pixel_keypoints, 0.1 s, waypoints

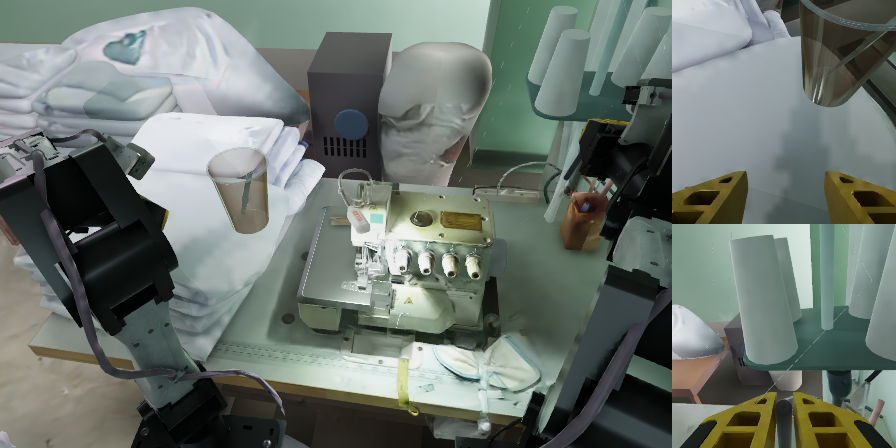R 372 -136 665, 3 -65 76, 100 7 2, 8. L -290 -24 752, 50 0 87, 80 38 -46, 42. Camera 699, -5 -73 -68

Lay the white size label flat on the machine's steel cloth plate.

R803448541766379540780381537 L238478515324488512298465513
